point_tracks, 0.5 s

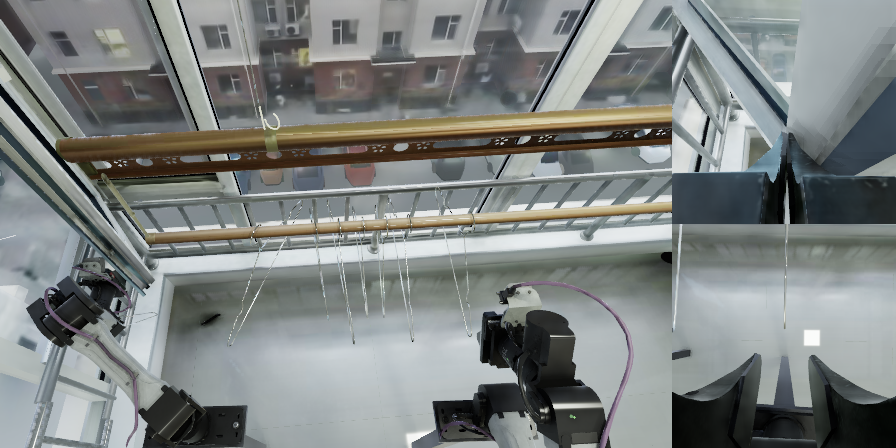R 310 222 792, -6 -28 96, 100 -6 4, 39. L -637 139 1171, -6 -73 69, 100 -8 0, 0. Camera 961, 0 -55 -84
0: (521.2, 373.7, 0.677)
1: (476.4, 336.1, 0.790)
2: (505.2, 333.9, 0.793)
10: (107.0, 306.1, 1.089)
11: (124.2, 270.7, 1.171)
12: (117.5, 271.2, 1.171)

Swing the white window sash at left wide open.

0: (521.1, 373.8, 0.677)
1: (476.2, 336.1, 0.790)
2: (505.3, 334.0, 0.793)
10: (124.9, 284.4, 1.104)
11: (149.1, 251.6, 1.182)
12: (142.9, 250.6, 1.184)
